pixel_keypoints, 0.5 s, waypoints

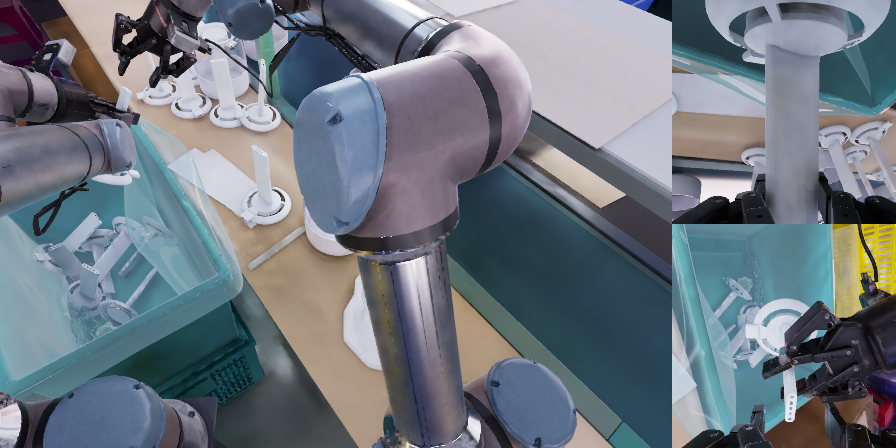R -369 -279 734, -69 51 52, -66 -13 -74, 51. L -421 -221 784, 25 -13 96, -86 -48 16, 41. Camera 749, 4 -61 -79

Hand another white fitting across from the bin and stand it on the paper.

R318240540300314518282304560 L236320499286332495294339504
